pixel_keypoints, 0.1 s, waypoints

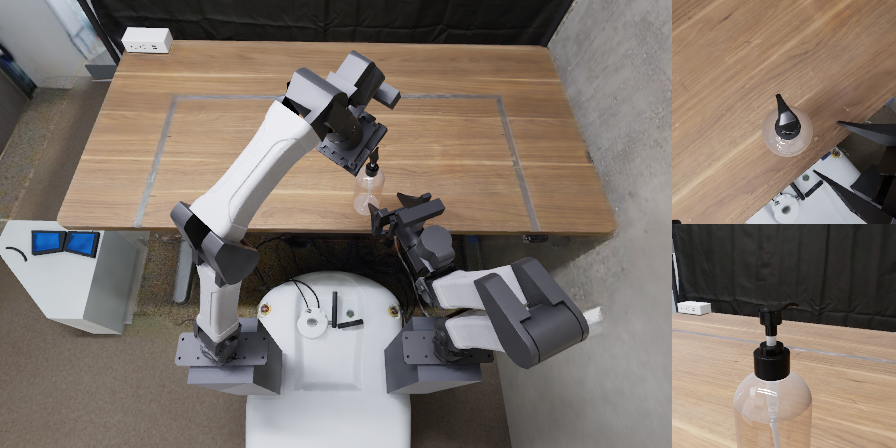R 117 -50 876, -39 -82 41, 92 -33 21, 74. L 21 -113 730, 29 6 95, 77 57 -27, 42. Camera 868, 2 -46 -89

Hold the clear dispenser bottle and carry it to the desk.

R573536505531484510566465509 L494399518524438515497410517
